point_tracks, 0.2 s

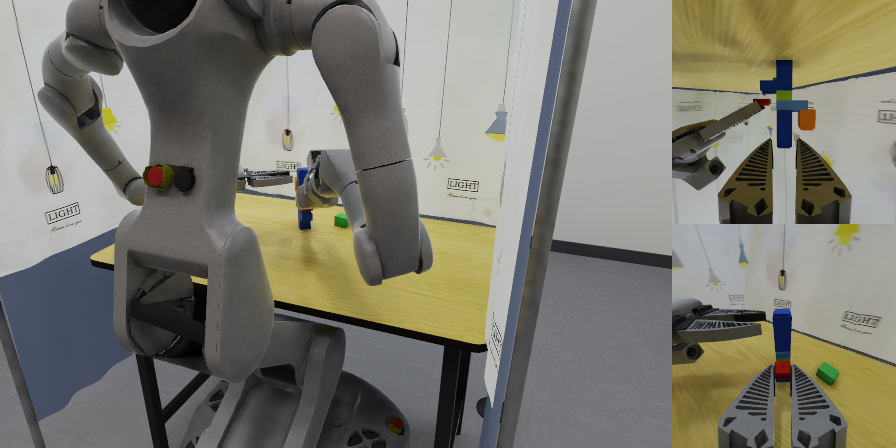R -77 -54 1290, -22 15 96, 97 -8 23, 29. L -140 -131 1311, 97 -9 23, -25 -35 90, 43. Camera 529, 0 -93 -38
0: (315.6, 195.2, 1.175)
1: (299.1, 205.0, 1.285)
2: (316.5, 203.8, 1.296)
10: (242.3, 179.9, 1.283)
11: (284.2, 174.0, 1.340)
12: (287.7, 180.0, 1.283)

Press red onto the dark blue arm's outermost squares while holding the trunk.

0: (316.0, 195.2, 1.175)
1: (304.7, 204.6, 1.289)
2: (311.9, 204.1, 1.293)
10: (244.9, 179.9, 1.285)
11: (286.6, 173.9, 1.342)
12: (290.2, 180.1, 1.284)
